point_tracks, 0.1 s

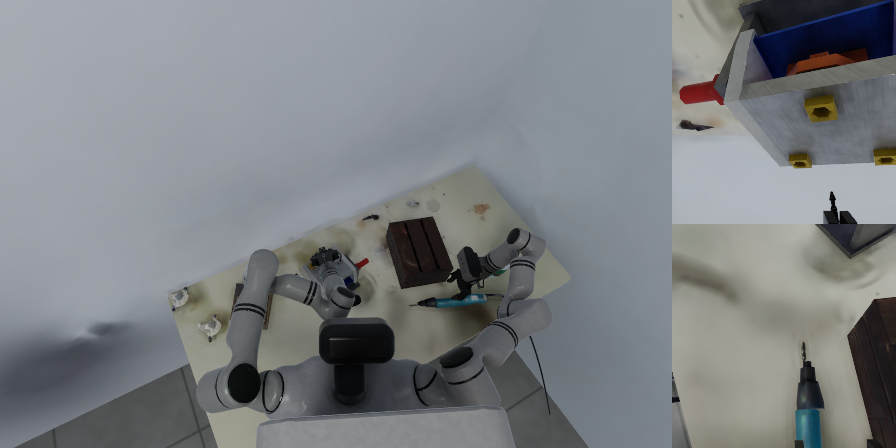R 391 213 1267, -35 52 78, -7 -85 53, 56. L -42 88 1232, -17 -34 93, -95 30 -6, 8. Camera 1287, 2 -54 -84
0: (476.8, 273.0, 1.173)
1: (456.6, 299.1, 1.247)
2: (451.2, 277.7, 1.287)
10: (328.3, 267.7, 1.121)
11: (318.6, 252.5, 1.231)
12: (327.0, 249.8, 1.233)

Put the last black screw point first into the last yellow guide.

0: (481.8, 273.5, 1.174)
1: (463.4, 299.8, 1.250)
2: (457.5, 278.5, 1.290)
10: (333.0, 267.0, 1.132)
11: (325.1, 249.5, 1.241)
12: (331.1, 248.3, 1.242)
